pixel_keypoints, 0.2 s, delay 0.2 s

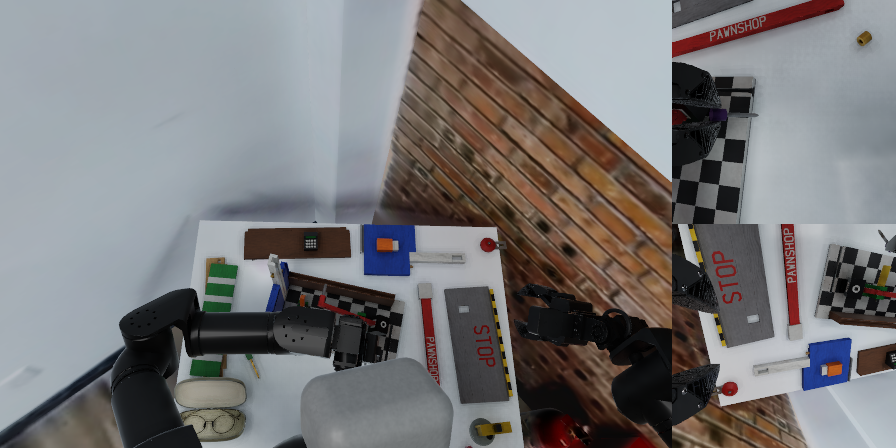R 386 176 1047, -31 -2 95, 16 -99 3, 51. L 67 291 1124, 17 33 93, -97 -11 22, 12. Camera 1248, 2 -41 -91

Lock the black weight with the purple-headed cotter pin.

R724642500680652500685597500 L535679492535675496544680498
